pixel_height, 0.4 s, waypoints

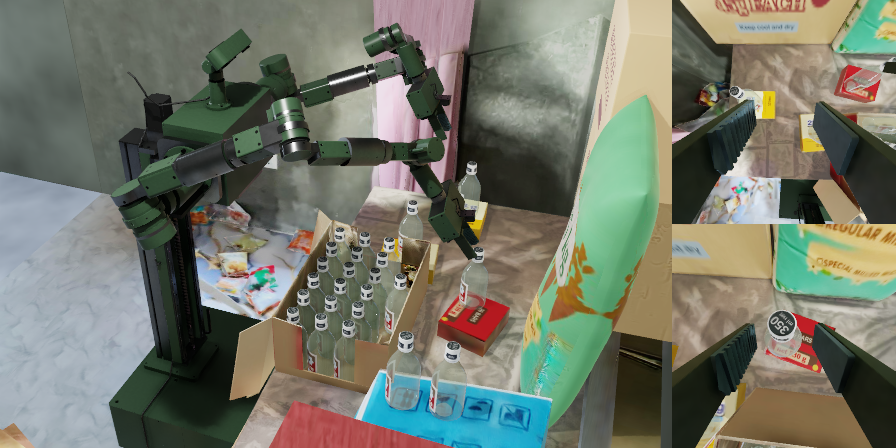R 324 1083 1488, 55 82 -13, -22 -1 -98, 52. L 282 936 1802, 45 88 -14, -31 0 -95, 52. Camera 1303, 0 56 83, 100 0 0

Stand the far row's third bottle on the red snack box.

R436244236500499499499 L443132365500501500501
